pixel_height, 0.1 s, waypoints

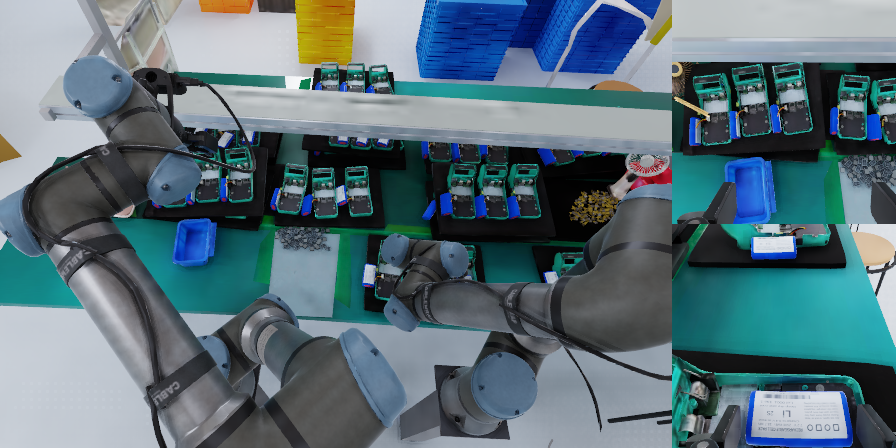R 392 962 433, 77 64 -1, -1 0 -100, 78. L -290 564 549, 1 86 51, 100 1 -4, 88. Camera 1005, 2 83 55, 100 -3 0

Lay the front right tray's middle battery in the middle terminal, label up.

R467284053500500500501
